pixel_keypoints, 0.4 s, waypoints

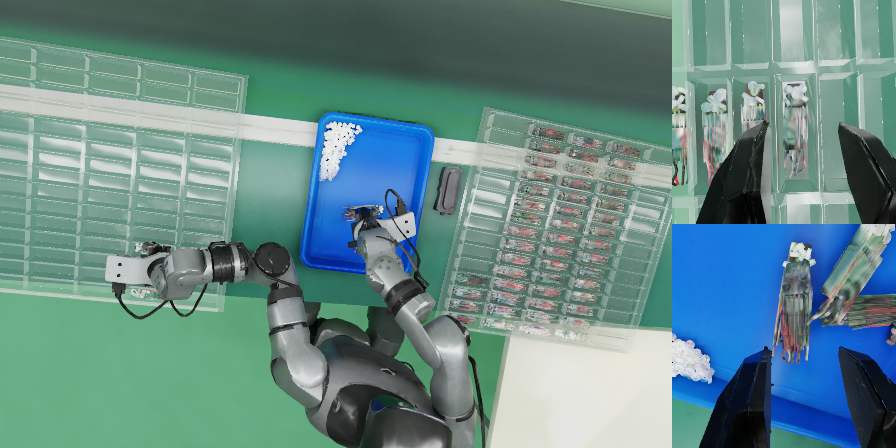R 56 -7 948, -9 -27 96, 18 94 28, 37. L -380 62 913, -61 -21 76, 17 -98 -14, 37. Camera 991, 11 17 -98

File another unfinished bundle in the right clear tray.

R526514525518465520522508523 L331573500313524500310569501
